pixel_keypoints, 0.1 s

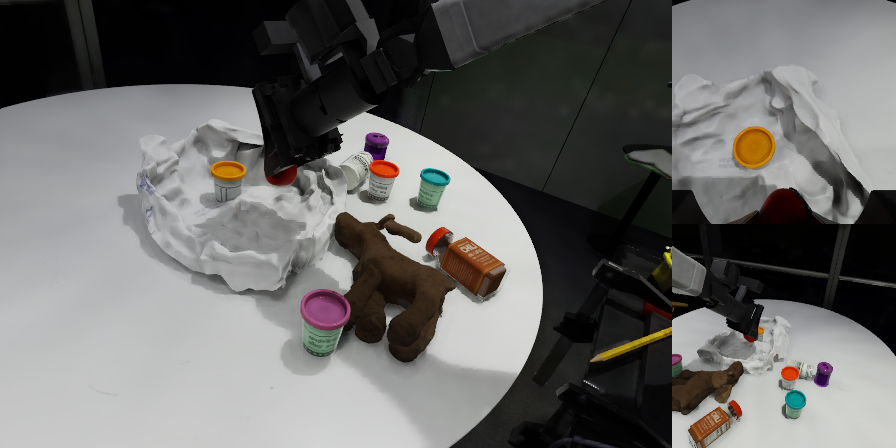R -73 -78 577, -63 15 76, 70 -32 64, 40. Camera 360, 14 -81 -56

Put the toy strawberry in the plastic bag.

R500394524442433544452428499
